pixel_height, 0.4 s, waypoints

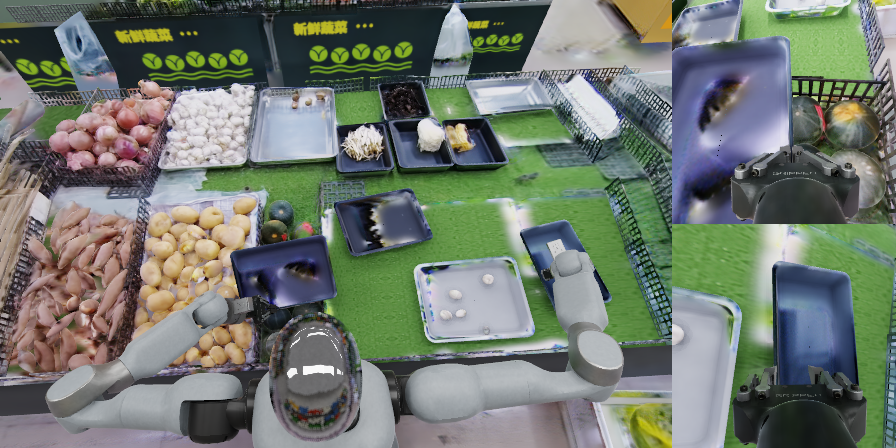R 743 1269 595, 33 87 36, 90 -40 15, 43. L -211 1303 480, 54 78 31, 19 25 -95, 3. Camera 1363, -1 85 53, 100 1 0

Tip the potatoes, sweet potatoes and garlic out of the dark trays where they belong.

R553273094500500500501 L275309097500501500541
